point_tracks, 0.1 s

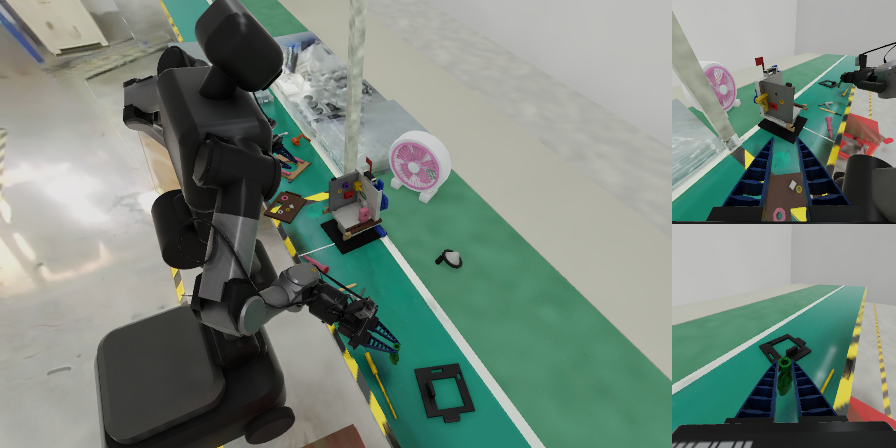R 143 305 1062, 86 51 -10, -45 64 -62, 18. L -148 -197 1400, 84 54 -11, -48 62 -62, 30. Camera 1081, 1 -69 -73
0: (352.1, 320.8, 1.074)
1: (396.3, 340.1, 1.074)
2: (390.7, 352.6, 1.050)
10: (261.1, 145.1, 1.414)
11: (286.7, 168.0, 1.385)
12: (295.0, 160.0, 1.416)

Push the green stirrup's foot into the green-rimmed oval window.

0: (350.7, 317.9, 1.071)
1: (392.9, 340.8, 1.070)
2: (389.8, 347.5, 1.058)
10: (261.0, 145.2, 1.414)
11: (286.6, 168.1, 1.385)
12: (295.0, 159.9, 1.416)
